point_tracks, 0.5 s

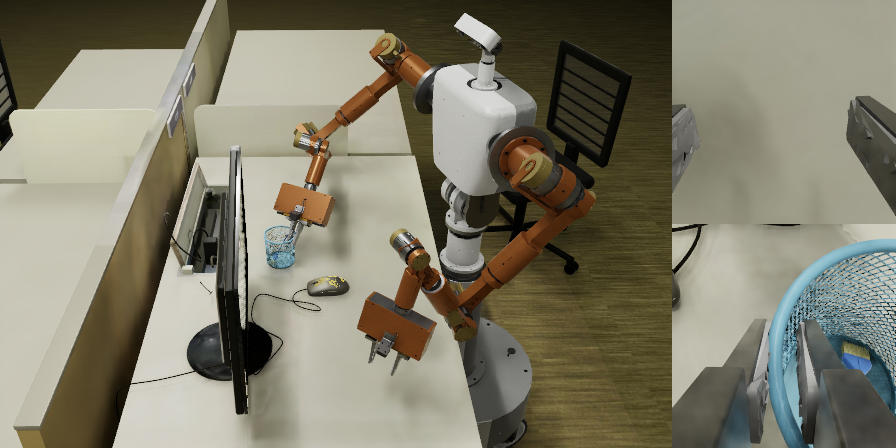R -125 46 1968, -32 94 -12, -91 -27 33, 8. L 106 315 1571, -23 85 47, -85 -41 32, 48. Camera 1237, 0 -83 -56
0: (305.8, 200.6, 1.982)
1: (296.3, 241.6, 1.964)
2: (287.6, 238.8, 1.973)
10: (397.6, 321.5, 1.514)
11: (370.0, 356.2, 1.581)
12: (396.3, 370.5, 1.560)

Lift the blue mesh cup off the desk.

0: (319.1, 189.2, 1.912)
1: (319.3, 232.6, 1.892)
2: (311.4, 232.0, 1.893)
10: (397.6, 321.6, 1.514)
11: (370.3, 356.4, 1.581)
12: (395.9, 370.3, 1.560)
